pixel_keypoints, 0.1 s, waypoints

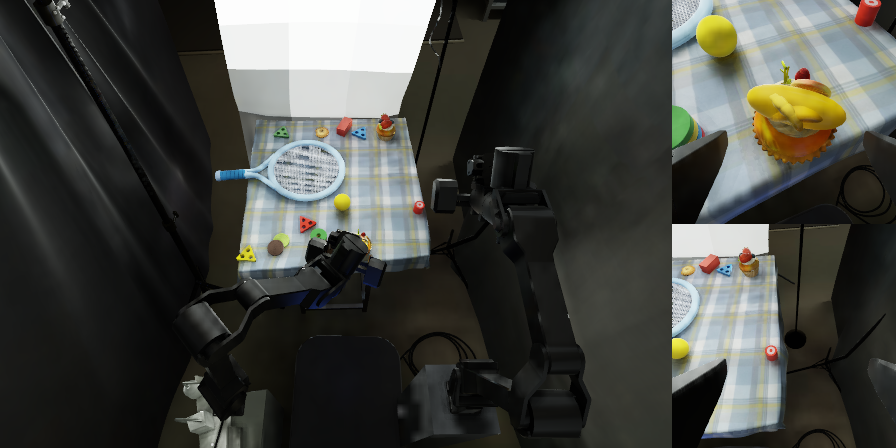R 273 -71 803, -1 -30 95, 100 2 2, 86. L 42 69 976, 29 -28 91, 93 32 -20, 86. Camera 927, 0 -53 -85

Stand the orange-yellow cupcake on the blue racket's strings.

R656471500606448500660449500 L505564522539548519499527519
